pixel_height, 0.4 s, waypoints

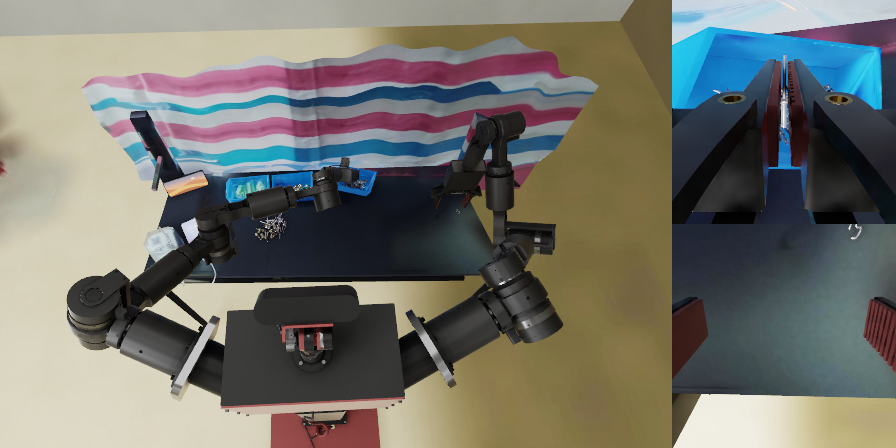R 373 1145 652, 1 100 -1, 100 0 5, 86. L 71 1218 820, 28 79 54, 96 -20 -21, 4. Camera 1288, 1 89 45, 100 -1 0

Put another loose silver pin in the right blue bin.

R449206143500500500500 L354179042506510501496
